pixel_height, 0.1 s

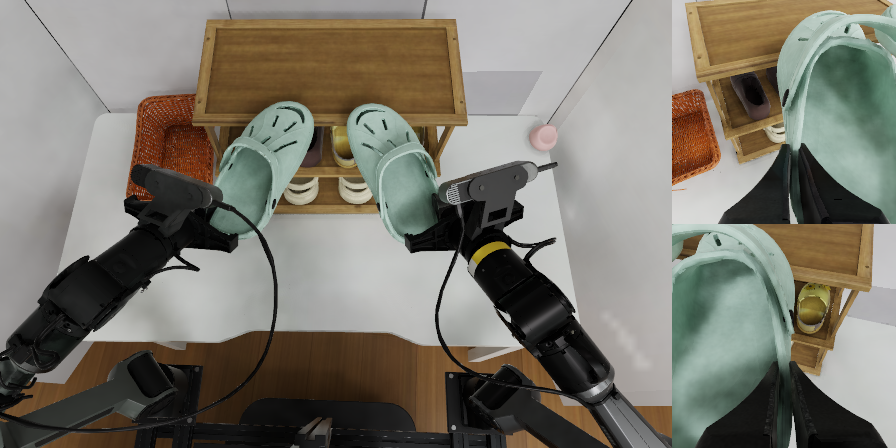R 145 604 276, -29 56 78, 95 5 31, 6. L -187 598 279, 35 57 74, 92 -6 -39, 6. Camera 1021, -1 93 37, 100 1 0

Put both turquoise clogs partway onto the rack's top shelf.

R428170432498514498494 L219169438498481502494
